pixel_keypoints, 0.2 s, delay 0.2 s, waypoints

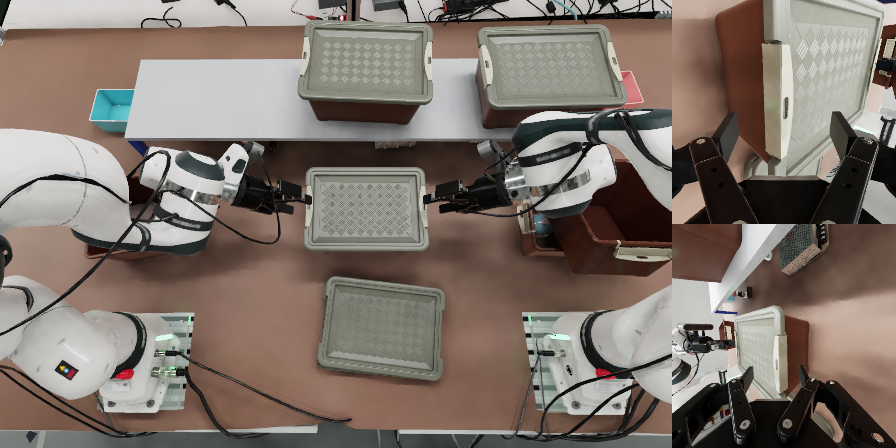R 230 -45 947, -75 18 64, 66 26 70, 75. L -84 -44 957, 78 19 59, 62 -26 -74, 76. Camera 1036, -3 -32 -95

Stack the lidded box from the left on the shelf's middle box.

R648455499587461499609480503 L417455497473464503451479497
